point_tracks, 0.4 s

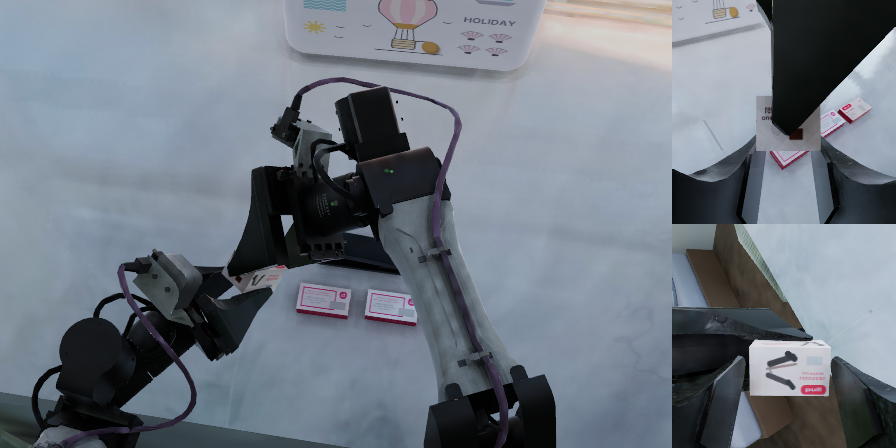R -85 40 915, -83 22 51, 52 -1 85, 70. L -96 64 927, 73 -62 29, 68 59 -43, 36. Camera 1033, 0 -41 -91
0: (350.9, 237.4, 0.854)
1: (232.9, 262.6, 0.876)
2: (282.3, 258.7, 0.953)
10: (164.7, 354.7, 0.892)
11: (265.8, 298.0, 0.915)
12: (233.8, 266.7, 0.939)

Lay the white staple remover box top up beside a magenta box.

0: (351.3, 238.1, 0.853)
1: (250.6, 262.1, 0.901)
2: (267.5, 260.8, 0.927)
10: (164.1, 354.2, 0.892)
11: (254.7, 286.9, 0.922)
12: (243.1, 275.7, 0.930)
